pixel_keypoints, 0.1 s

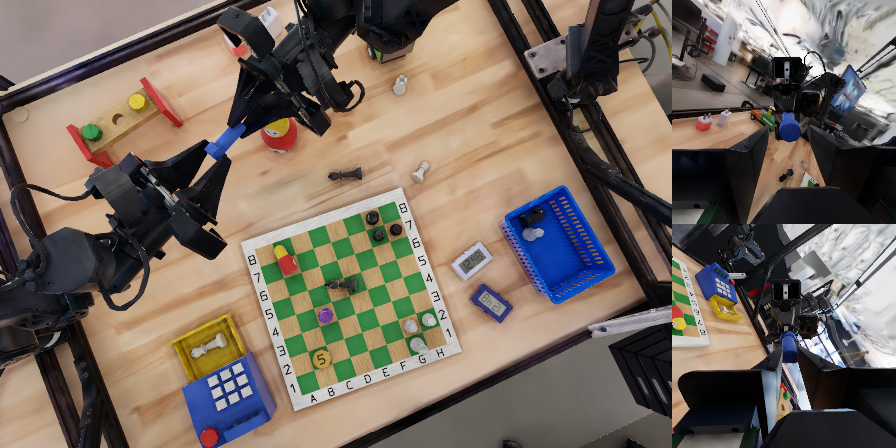R -116 -122 523, -64 76 -5, -42 -40 -82, 16. L -150 -80 523, 65 -75 7, 65 51 -57, 45. Camera 704, 0 -11 -99

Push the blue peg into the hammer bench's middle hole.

R469241500411358489401343512 L311511497393419494365382499
